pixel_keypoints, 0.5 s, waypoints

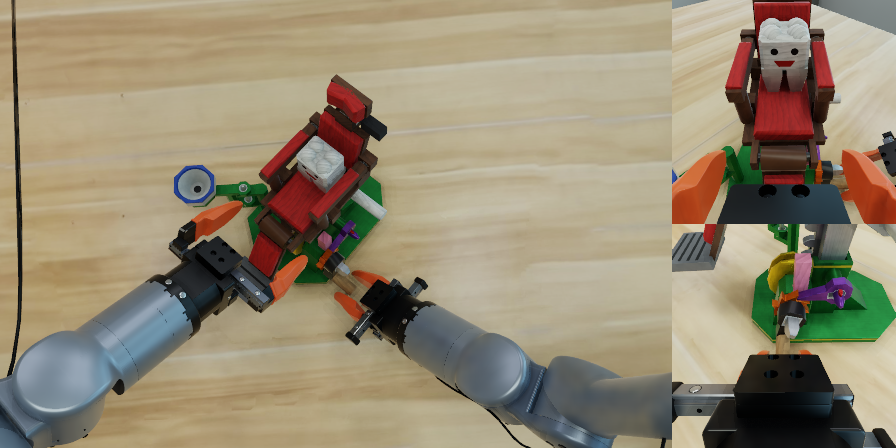R 18 79 743, -58 -28 76, 65 -73 23, 28. L -73 12 621, 58 -48 66, 75 62 -21, 85. Camera 756, 0 -30 -95

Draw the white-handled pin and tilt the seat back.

R590663482509625483536578485 L345612498469567499393470501
